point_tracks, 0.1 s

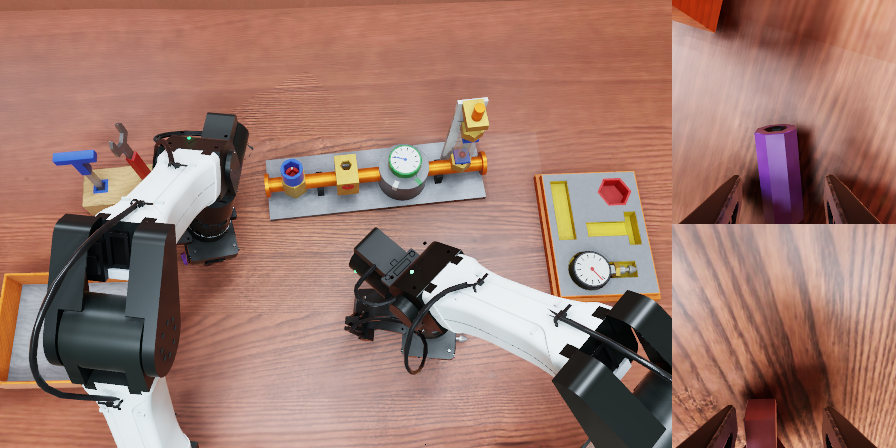R 132 145 877, 16 32 93, 10 -95 31, 40. L -195 36 928, -25 42 87, -28 -89 35, 39. Camera 896, -2 -35 -94
0: (429.0, 311.7, 0.765)
1: (430.0, 349.8, 0.867)
2: (432.4, 306.9, 0.886)
10: (209.4, 212.7, 0.823)
11: (199.6, 230.2, 0.938)
12: (207.8, 266.6, 0.918)

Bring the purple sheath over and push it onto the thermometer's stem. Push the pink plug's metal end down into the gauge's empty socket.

0: (434.1, 318.2, 0.770)
1: (436.3, 357.4, 0.870)
2: (438.3, 315.2, 0.890)
10: (209.5, 212.7, 0.823)
11: (199.6, 230.0, 0.939)
12: (208.0, 267.2, 0.917)
